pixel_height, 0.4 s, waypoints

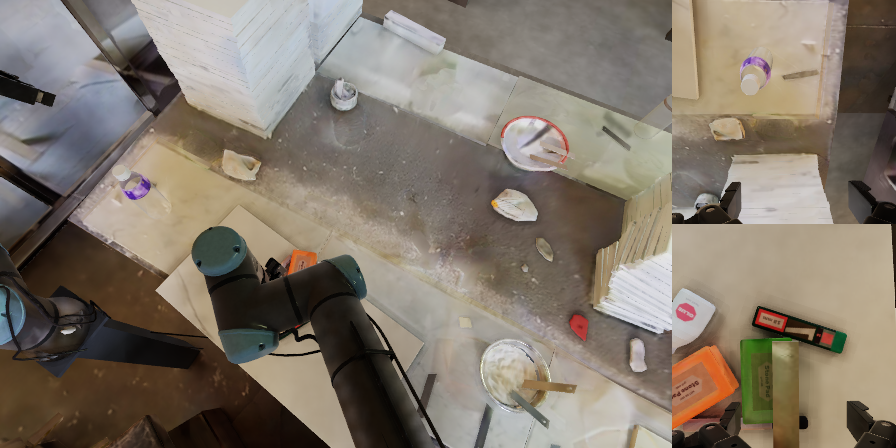R -164 802 175, 2 100 -2, -64 0 -77, 88. L -545 494 485, 23 88 42, -88 0 47, 87. Camera 907, 0 91 41, 100 0 0

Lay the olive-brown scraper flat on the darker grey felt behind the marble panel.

R262299104500500500496
